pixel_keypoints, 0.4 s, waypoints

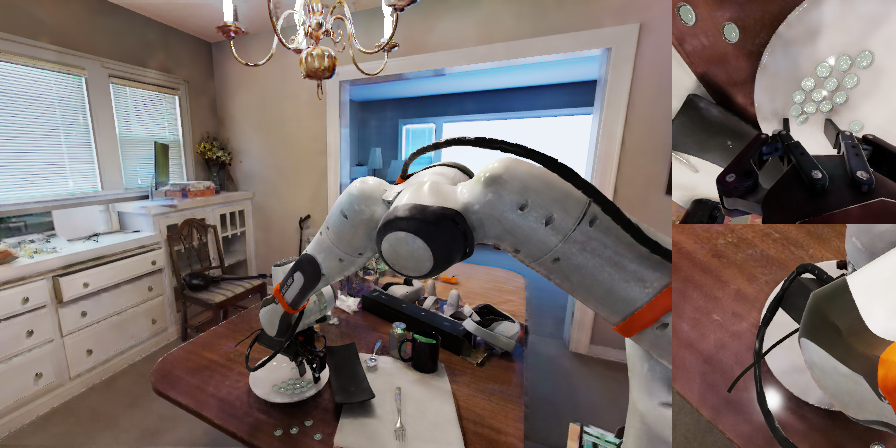R -73 419 900, 15 95 28, -78 -6 62, 50. Camera 621, 0 -98 -20

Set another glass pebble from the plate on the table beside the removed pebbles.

R467671498478730512471725481
